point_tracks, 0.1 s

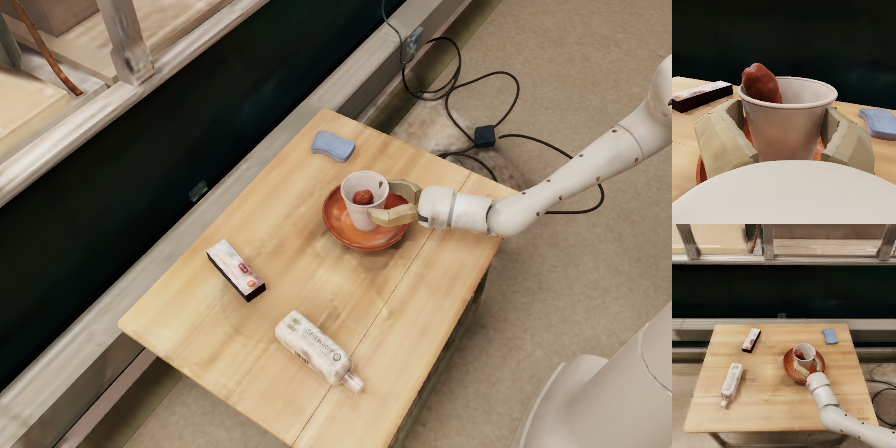R 93 -56 1232, -95 -18 25, 29 -79 54, 121. Camera 1045, 0 -62 -78
0: (432.6, 207.9, 1.201)
1: (370.1, 224.0, 1.194)
2: (386.1, 175.0, 1.270)

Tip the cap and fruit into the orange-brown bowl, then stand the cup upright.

0: (426.9, 209.8, 1.209)
1: (366.2, 221.8, 1.208)
2: (379.8, 181.2, 1.273)
